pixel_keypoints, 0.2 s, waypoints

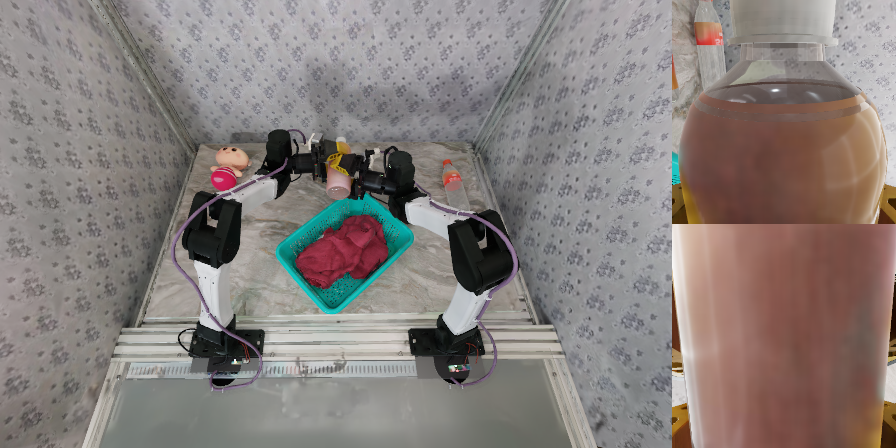R -3 -140 796, -95 -23 21, 6 53 85, 69. L 20 -181 822, 99 -8 10, 4 -52 -86, 63. Camera 855, -1 -50 -86

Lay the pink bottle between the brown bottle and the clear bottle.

R540438500499417524500434479 L466410500507399522506414479
